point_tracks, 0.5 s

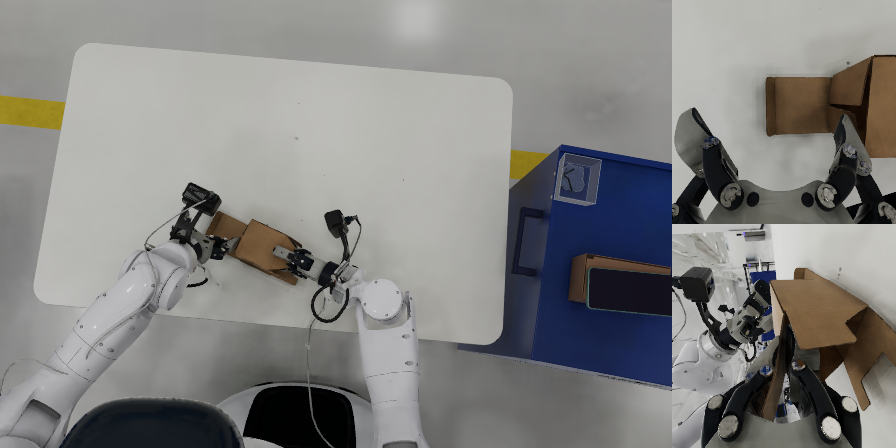R -117 56 1261, -87 -39 32, 22 28 93, 4. L -254 10 1293, 25 -35 90, 90 43 -8, 116. Camera 1330, 0 -18 -98
0: (329.5, 276.4, 1.222)
1: (276.4, 250.4, 1.250)
2: (280.1, 253.3, 1.272)
10: (186.4, 251.1, 1.184)
11: (242.3, 242.9, 1.288)
12: (184.3, 214.6, 1.298)

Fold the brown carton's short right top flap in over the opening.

0: (329.4, 276.3, 1.222)
1: (276.5, 250.6, 1.251)
2: (279.7, 253.1, 1.270)
10: (189.3, 249.6, 1.185)
11: (245.0, 241.7, 1.288)
12: (187.0, 213.3, 1.299)
